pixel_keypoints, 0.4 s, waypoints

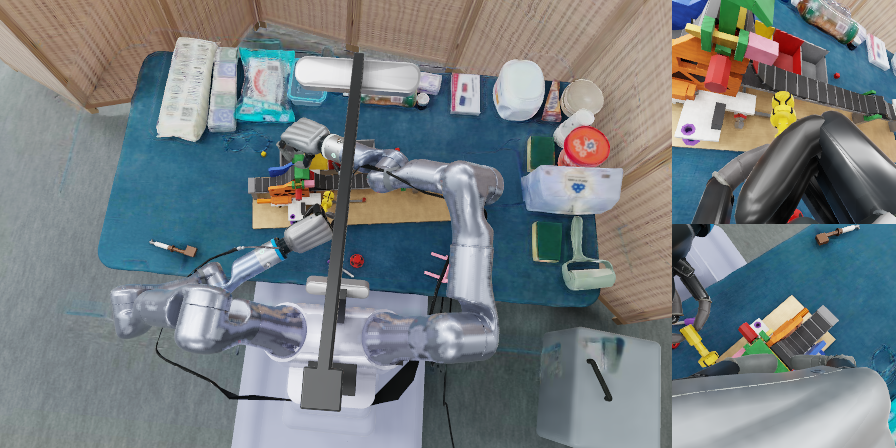R -105 -153 1185, -36 61 71, -76 -63 15, 12, tips -10 102 112, -23 122 132, -28 81 85, -45 82 78, -63 85 73. L -32 -23 1218, 29 -44 85, 90 -18 -39, 15, tips -6 94 115, 14 115 144, 16 84 79, 34 89 74, 51 87 66. Camera 1304, 0 -29 -96

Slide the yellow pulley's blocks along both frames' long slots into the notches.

R473355504462414504454405503 L483523510495477505488479498t500500500i500500500m500500500l500500500
